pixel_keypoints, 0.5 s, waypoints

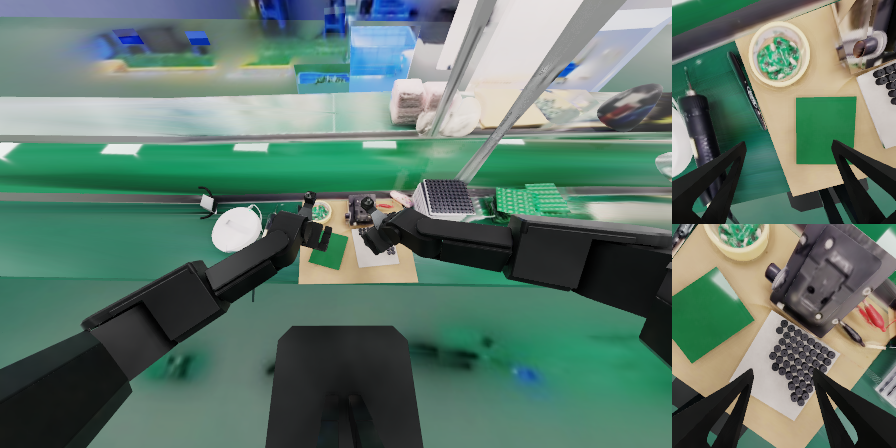R 118 37 633, -20 20 96, 77 -57 28, 67. L -83 34 625, 8 17 98, 96 24 -12, 99. Base. Camera 632, 0 -50 -87

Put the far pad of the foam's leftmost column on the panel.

R536494555520518556530501536 L407528390454535408412518418 B500500502
